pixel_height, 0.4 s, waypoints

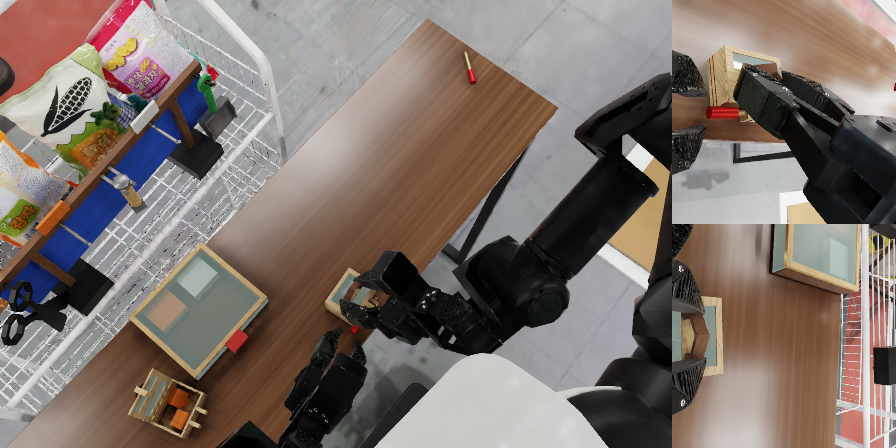R 26 987 280, -58 71 40, 57 0 82, 37. L 18 1003 204, 28 64 71, 82 23 -53, 23. Camera 1054, 0 93 38, 100 0 0

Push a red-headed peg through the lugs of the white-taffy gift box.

R352292068500500500463 L348341051501501500479
